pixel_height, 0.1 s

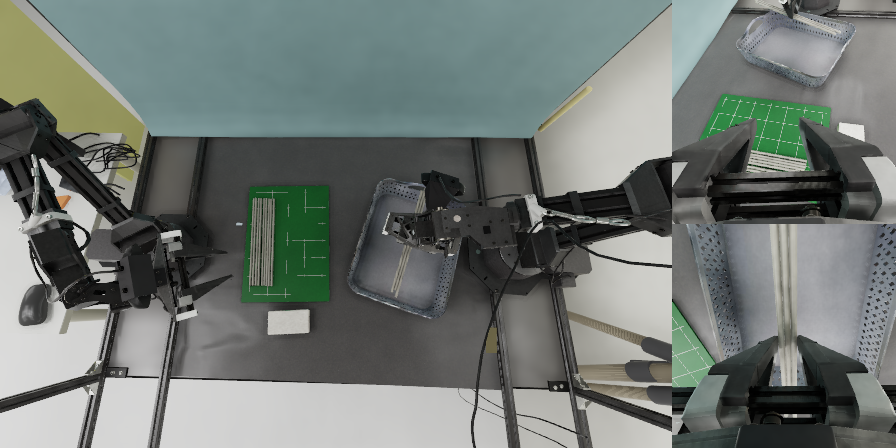R 176 658 153, 2 99 13, 95 3 -32, 18. L -214 542 73, 84 46 29, 27 13 -96, 39. Camera 809, 0 96 27, 100 0 0

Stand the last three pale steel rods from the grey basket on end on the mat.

R397239163512496499494 L224265267500500500501
